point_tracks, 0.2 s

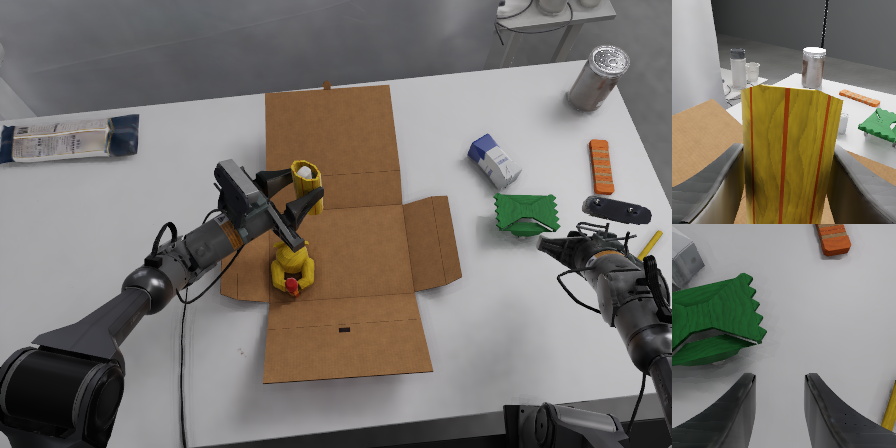R 393 31 806, 21 -23 95, 95 27 -14, 26. L -47 -60 773, 78 -52 34, 62 71 -35, 41. Camera 875, -3 -43 -90
0: (605.0, 266.6, 0.692)
1: (567.7, 239.6, 0.809)
2: (597.4, 247.5, 0.802)
10: (238.9, 225.5, 0.732)
11: (317.5, 198.3, 0.762)
12: (293.8, 171.3, 0.783)

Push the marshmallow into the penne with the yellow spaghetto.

0: (620.9, 261.0, 0.701)
1: (585.2, 243.3, 0.821)
2: (613.8, 253.9, 0.811)
10: (238.9, 225.5, 0.732)
11: (309.4, 189.0, 0.769)
12: (301.6, 180.2, 0.776)
